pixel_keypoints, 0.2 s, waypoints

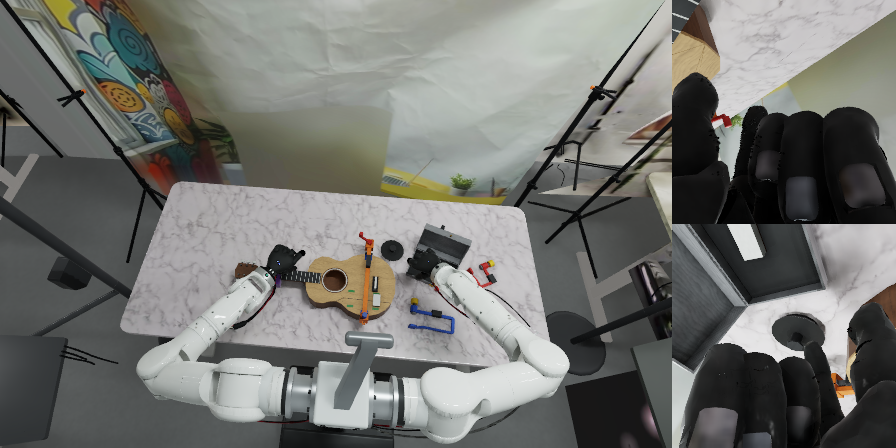R 301 175 1388, -38 53 76, 17 85 -50, 33, tips 15 -133 209, 29 -161 197, 12 -122 113, 25 -126 115, 25 -115 98. L -151 137 1367, 43 28 86, 31 -94 15, 34, tips -18 146 192, -6 180 196, -9 130 109, -4 126 98, 9 126 85. Camera 1416, 0 -50 -87

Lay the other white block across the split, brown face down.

R603546504583554509585577504i500500500 L441545500462543501456568499t500500500i500499500r500500500
